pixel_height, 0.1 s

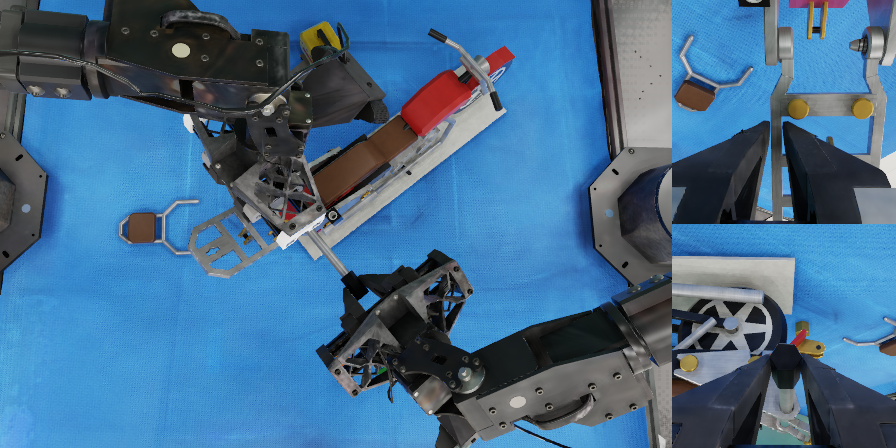R 47 529 29, -32 87 39, -77 0 -64, 15. L -74 496 122, -19 97 -17, 63 -1 -78, 6. Camera 675, 4 98 19, 100 -4 0

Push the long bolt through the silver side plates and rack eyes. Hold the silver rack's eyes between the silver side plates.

R352285142500501500485 L247200178500500500494
